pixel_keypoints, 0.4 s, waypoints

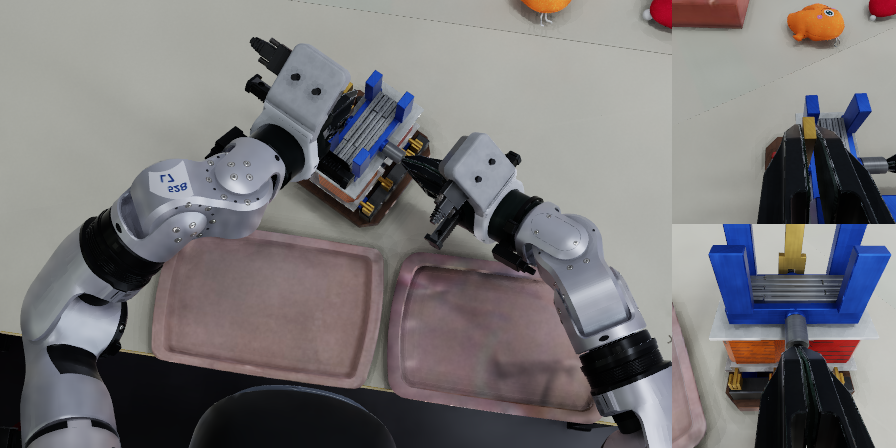R 73 -55 863, -74 -45 50, 60 -77 20, 0. L 8 -116 817, 52 -54 66, 80 58 -16, 6. Camera 916, 0 -25 -97

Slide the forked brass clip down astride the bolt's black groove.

R682498500 L430402494515311494498292493
